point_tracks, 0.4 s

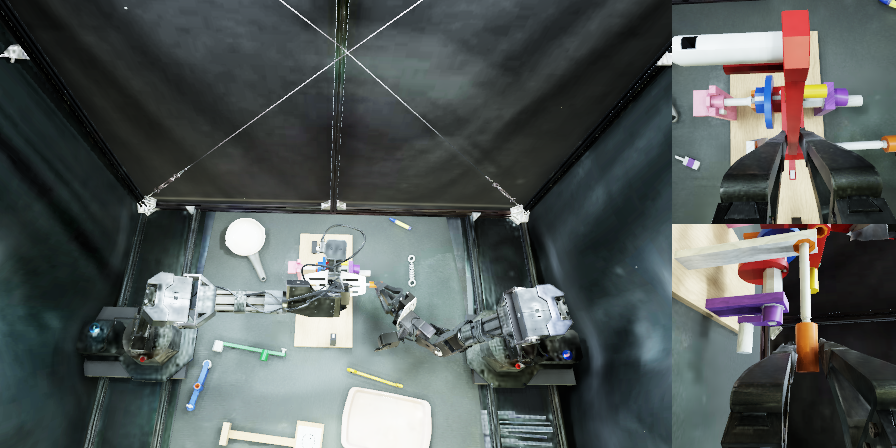R 112 166 1162, -70 -59 40, 2 -57 -82, 16. L -7 130 1122, 0 -19 98, 100 3 0, 8. Camera 1249, 2 -43 -90
0: (413.0, 316.7, 1.114)
1: (377.4, 289.4, 1.177)
2: (378.7, 283.2, 1.147)
10: (332.7, 290.4, 1.004)
11: (338.6, 274.7, 1.122)
12: (327.8, 274.4, 1.122)

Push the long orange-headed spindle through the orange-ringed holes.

0: (413.0, 316.7, 1.114)
1: (377.7, 288.1, 1.170)
2: (378.4, 284.7, 1.154)
10: (333.3, 291.4, 1.017)
11: (337.3, 275.7, 1.135)
12: (329.6, 275.5, 1.135)
